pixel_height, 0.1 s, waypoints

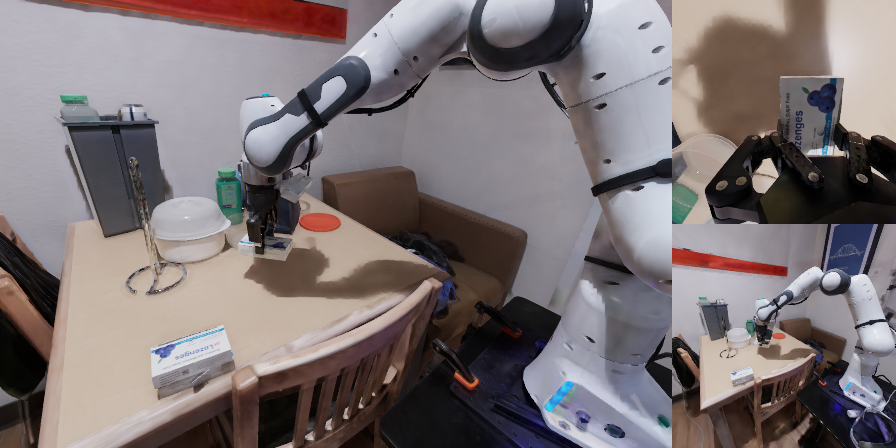R -157 375 671, 0 100 1, -16 1 -99, 61. Camera 481, 2 42 91, 100 -6 0

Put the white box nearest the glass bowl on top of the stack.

R260248107499499500501
